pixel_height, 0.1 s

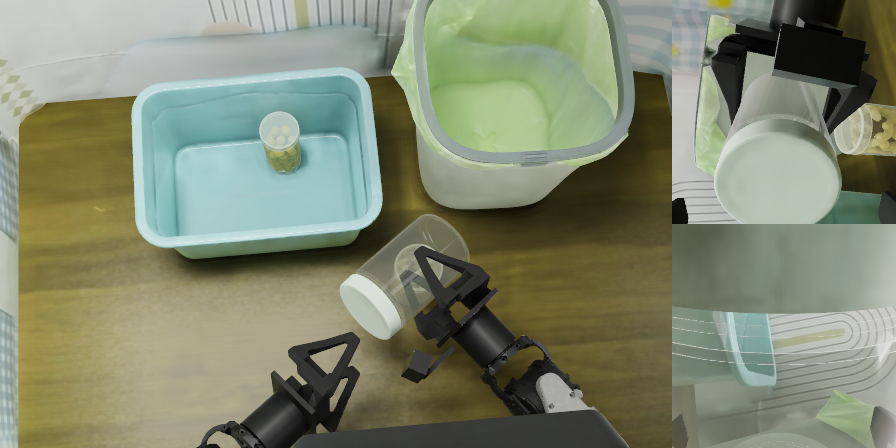R 100 1058 241, -68 0 73, 14 -98 14, 87. L 15 1025 124, 72 21 66, -1 96 -29, 89. Camera 1273, 0 96 27, 100 0 0

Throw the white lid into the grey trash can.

R416268215500499500483 L352357248500500500501
